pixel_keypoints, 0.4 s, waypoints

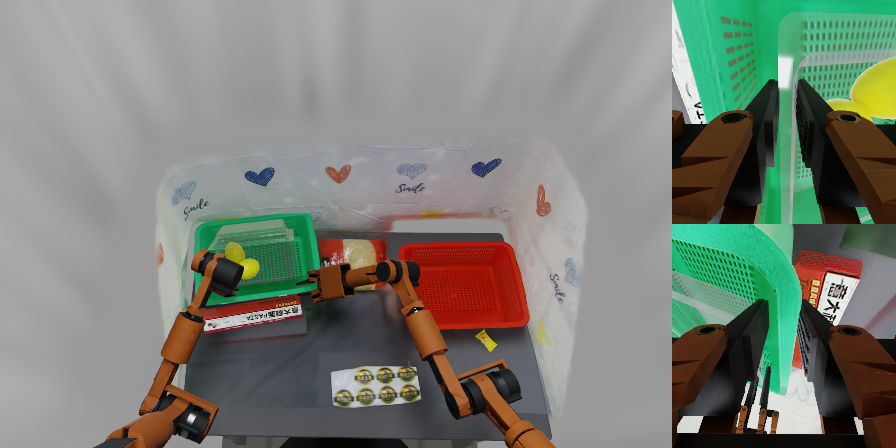R -92 178 1313, -63 22 75, 15 98 -16, 19. L -283 171 1318, 1 29 96, -14 -95 28, 11. Camera 1330, 2 -50 -87

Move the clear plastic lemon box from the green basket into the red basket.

R493590499465590498466607499 L382575442393572448394584452
